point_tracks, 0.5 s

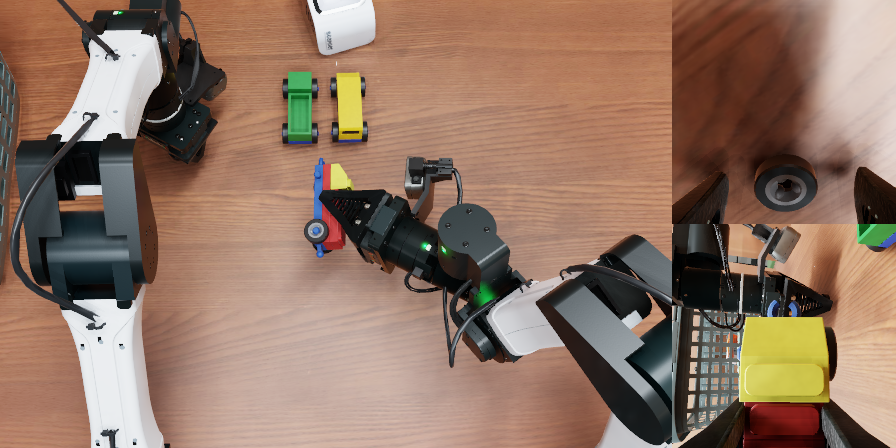R -4 -21 857, -84 -42 33, 20 32 93, 31. L -211 -105 985, -1 35 94, 87 46 -16, 55. Camera 916, 2 -33 -94
0: (423.6, 251.0, 0.818)
1: (327.7, 197.9, 0.833)
2: (336.7, 213.3, 0.881)
10: (158.6, 99.6, 0.872)
11: (201.8, 157.9, 0.979)
12: (154.7, 132.6, 0.991)

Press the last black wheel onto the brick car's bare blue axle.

0: (423.7, 250.9, 0.818)
1: (330.7, 202.6, 0.848)
2: (334.2, 208.6, 0.866)
10: (156.5, 100.3, 0.872)
11: (198.9, 158.9, 0.978)
12: (151.4, 133.1, 0.990)
